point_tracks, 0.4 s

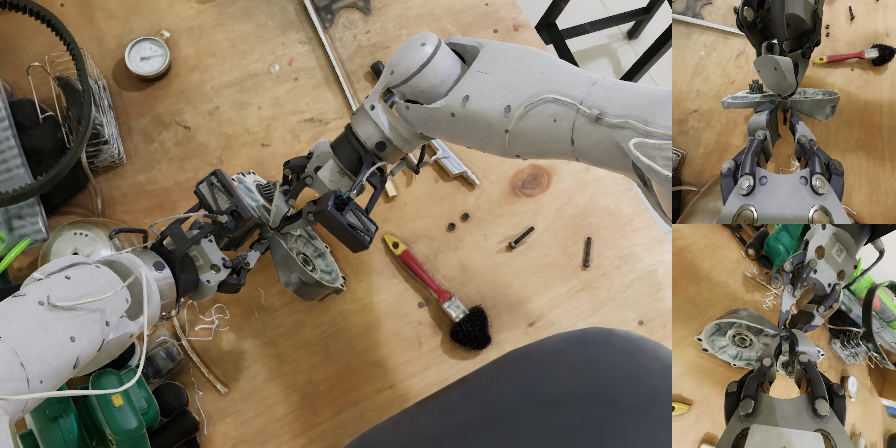R -69 -2 940, -72 63 29, -69 -63 -37, 9. L -97 21 945, 63 -28 72, 60 77 -22, 10. Camera 1017, 0 -26 -97
0: (351.3, 156.9, 0.906)
1: (286.4, 230.0, 0.945)
2: (269.2, 214.9, 0.935)
10: (177.7, 274.3, 0.858)
11: (262.5, 251.0, 0.941)
12: (248.1, 231.7, 0.948)

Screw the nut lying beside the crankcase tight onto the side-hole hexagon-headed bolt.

0: (350.9, 158.8, 0.907)
1: (282.7, 230.5, 0.941)
2: (272.2, 217.6, 0.943)
10: (176.1, 274.4, 0.858)
11: (258.4, 247.9, 0.943)
12: (248.7, 235.0, 0.948)
